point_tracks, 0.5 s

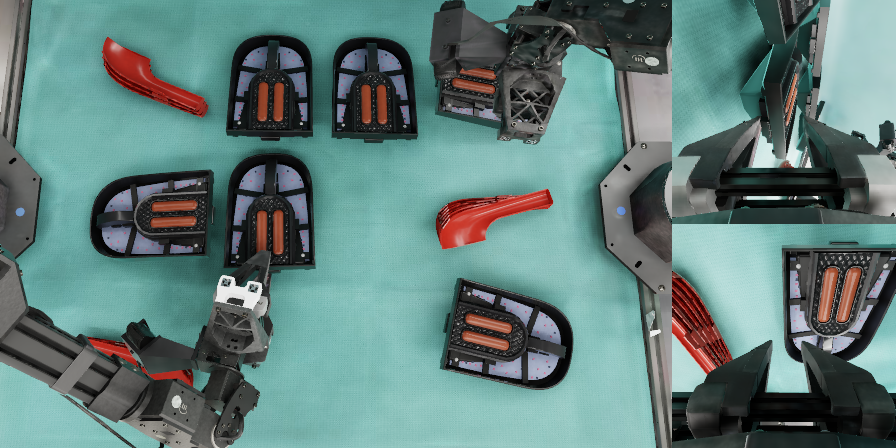R 214 -151 751, -2 21 98, 13 -97 21, 26. L -91 54 735, 20 -79 57, 5 -58 -82, 38. Camera 791, 1 -23 -97
0: (539.5, 58.2, 0.634)
1: (504.8, 120.7, 0.747)
2: (507.5, 87.1, 0.756)
10: (233.1, 358.1, 0.666)
11: (261.0, 255.5, 0.711)
12: (263.5, 279.9, 0.758)

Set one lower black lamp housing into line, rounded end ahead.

0: (539.5, 58.2, 0.634)
1: (504.9, 120.3, 0.747)
2: (507.4, 87.5, 0.756)
10: (231.6, 355.3, 0.663)
11: (259.5, 247.6, 0.703)
12: (263.0, 287.0, 0.771)
